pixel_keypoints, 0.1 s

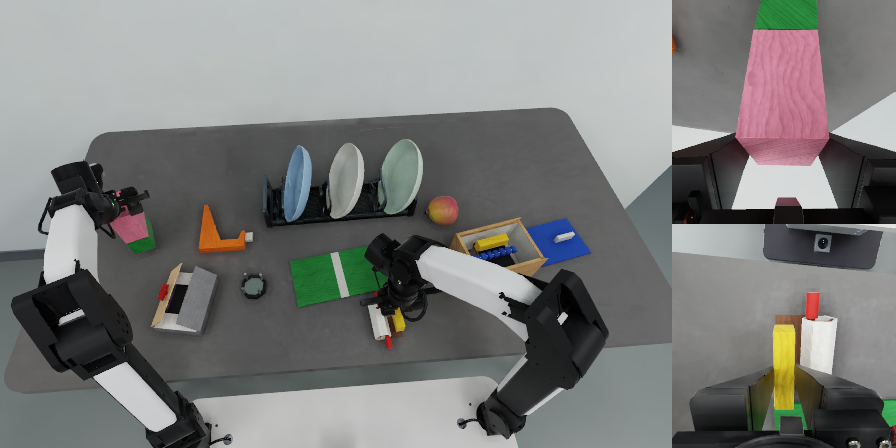R 134 189 854, 1 55 83, -99 15 -8, 18. L -494 -36 892, -21 -5 98, -92 34 -18, 52. Camera 878, -1 -55 -83

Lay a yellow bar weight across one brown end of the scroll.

R568595500566628499555630501 L269483519273488517299476515
